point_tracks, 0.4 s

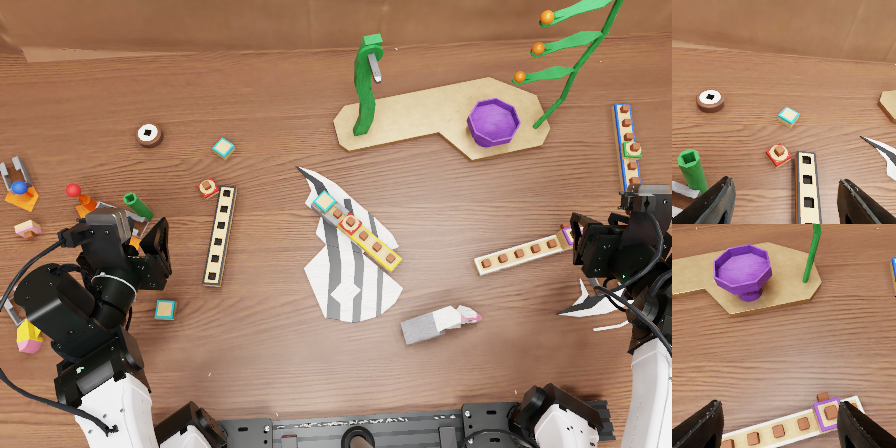R 379 -5 730, -6 -55 83, 100 -1 7, 56. L -275 3 722, 12 -74 66, 99 2 -16, 51. Camera 888, 0 -34 -94
0: (642.7, 272.6, 0.630)
1: (570.5, 221.1, 0.728)
2: (620.4, 220.6, 0.733)
10: (110.5, 295.1, 0.643)
11: (168.5, 226.4, 0.717)
12: (123.1, 225.4, 0.728)

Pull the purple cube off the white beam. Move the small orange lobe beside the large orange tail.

0: (666.7, 246.0, 0.619)
1: (586.6, 208.2, 0.725)
2: (637.7, 203.4, 0.727)
10: (74.6, 273.0, 0.636)
11: (134.5, 208.5, 0.717)
12: (89.5, 209.8, 0.726)
